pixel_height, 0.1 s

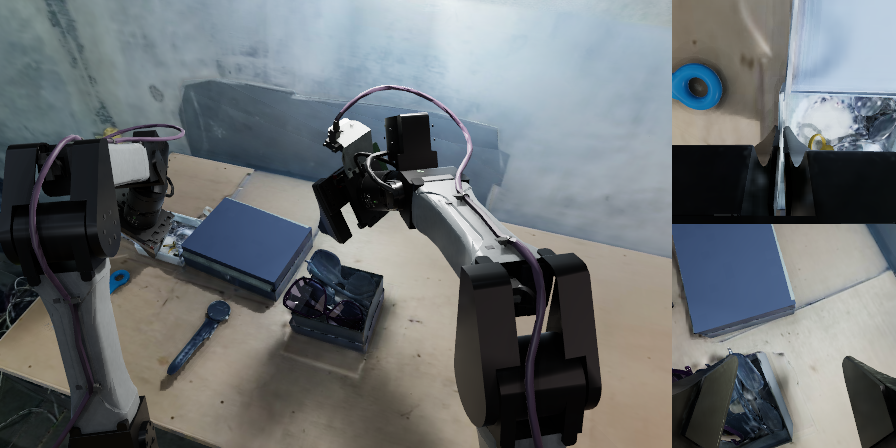R 10 553 560, -63 54 56, 67 0 75, 87. L -356 693 593, -44 88 15, 32 0 95, 3. Camera 717, 0 72 69, 100 0 0

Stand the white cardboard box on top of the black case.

R342211165 L150249028499500500497
